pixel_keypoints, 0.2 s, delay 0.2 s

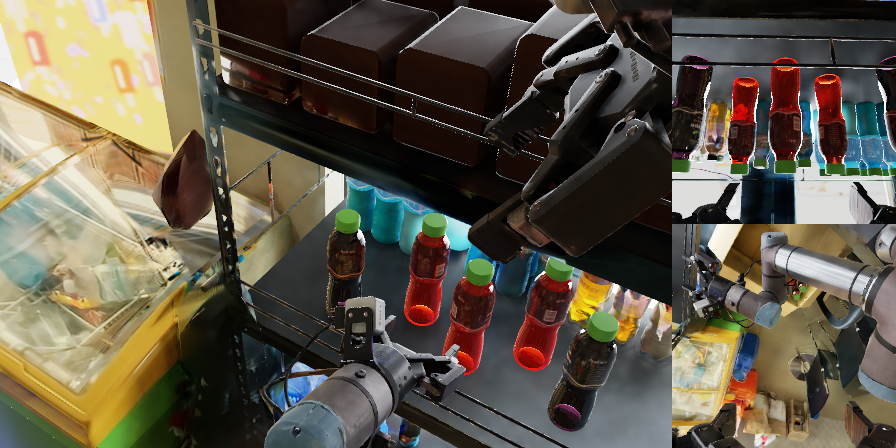R 82 -17 378, -57 51 65, -26 64 -72, 88. L 116 150 934, 49 -24 84, -84 -37 39, 88. Camera 965, 0 -77 -63

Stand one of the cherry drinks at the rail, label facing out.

R847229500 L628636590615571579686609588
